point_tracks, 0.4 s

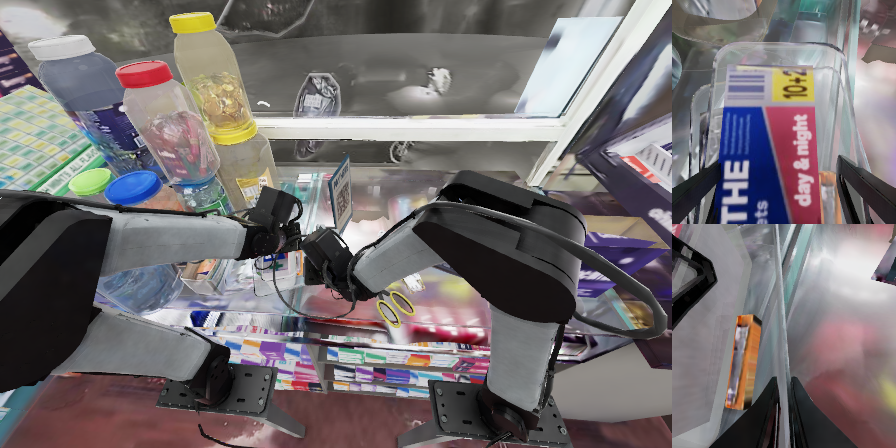R -53 107 646, -37 3 93, 93 1 37, 10. L -149 38 650, -8 4 100, 99 -13 9, 76. Camera 559, -4 -69 -72
0: (332.1, 271.9, 0.535)
1: (309.8, 265.3, 0.640)
2: (321.0, 264.8, 0.652)
10: (271.0, 239.9, 0.531)
11: (297.6, 236.1, 0.655)
12: (260.6, 241.3, 0.646)

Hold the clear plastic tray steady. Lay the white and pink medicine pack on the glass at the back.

0: (332.5, 272.7, 0.536)
1: (312.2, 266.2, 0.644)
2: (319.6, 265.7, 0.651)
10: (267.9, 224.5, 0.504)
11: (295.0, 221.0, 0.627)
12: (260.6, 226.3, 0.621)
